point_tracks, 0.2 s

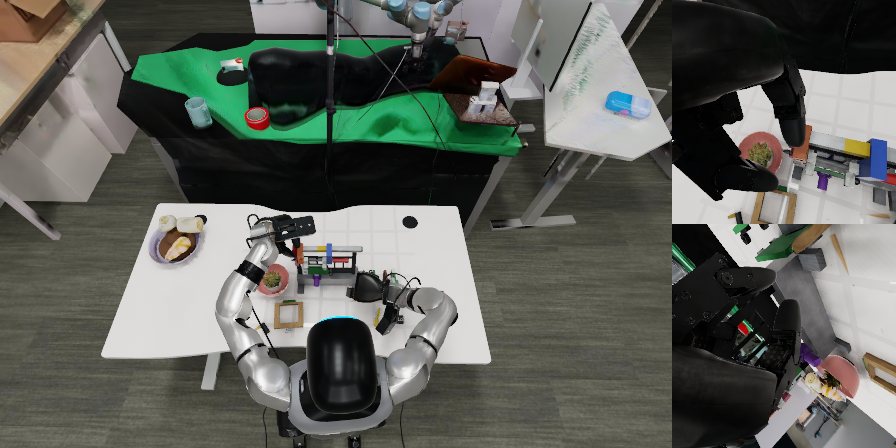R 81 208 1143, -8 6 99, -100 6 -8, 19, tips -8 74 126, 1 104 125, -44 50 62. L -116 71 999, 37 78 50, -28 61 -74, 30, tips -15 -68 126, -14 -108 125, -52 -47 58. Camera 1138, -1 -57 -82
0: (367.7, 294.4, 1.024)
1: (367.6, 289.1, 1.145)
2: (355.4, 290.0, 1.142)
3: (-0.008, 0.074, 0.126)
4: (0.001, 0.104, 0.125)
5: (-0.044, 0.050, 0.062)
10: (274.8, 215.5, 0.939)
11: (291.0, 255.8, 0.981)
12: (297.7, 243.8, 1.018)
13: (-0.015, -0.068, 0.126)
14: (-0.014, -0.108, 0.125)
15: (-0.052, -0.047, 0.058)

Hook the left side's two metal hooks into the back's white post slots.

0: (371.0, 293.6, 1.028)
1: (371.0, 288.9, 1.149)
2: (359.8, 289.7, 1.147)
3: (-0.008, 0.074, 0.127)
10: (274.7, 215.5, 0.939)
11: (290.8, 256.3, 0.980)
12: (297.9, 243.4, 1.020)
